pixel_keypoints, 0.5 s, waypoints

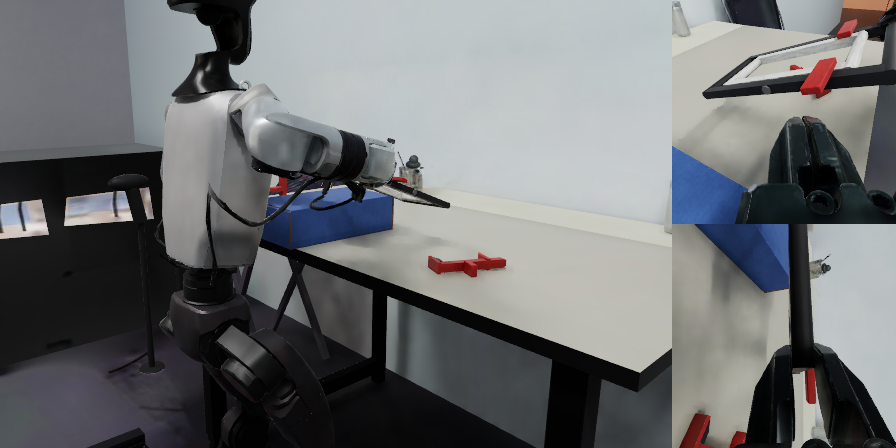R 69 -82 1005, 8 6 99, 26 -97 4, 12. L -16 -103 1158, 89 30 -34, -41 22 -89, 0. Camera 317, 0 -97 -23

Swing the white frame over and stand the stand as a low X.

R538413496537437497540421496 L435420487486432485490430486
